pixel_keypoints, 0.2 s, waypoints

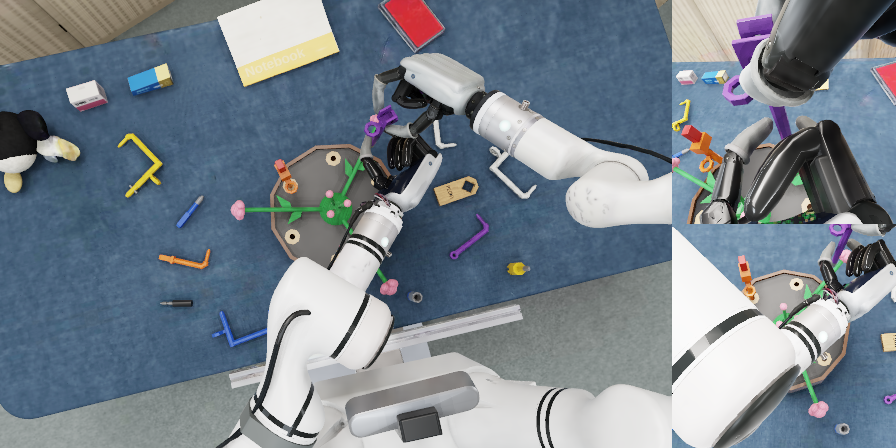R 70 -151 717, -78 49 40, -49 -87 10, 19, tips -20 102 114, -37 120 137, -30 83 79, -44 83 63, -60 81 54. L 64 -144 791, -53 -65 55, 85 -44 29, 22, tips 17 98 119, 42 119 139, 32 81 77, 43 81 61, 56 86 48. Camera 1008, 0 -10 -99

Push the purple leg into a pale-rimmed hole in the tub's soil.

R621270499551354501545337499 L591446454555366460529386457t500500500i500499500
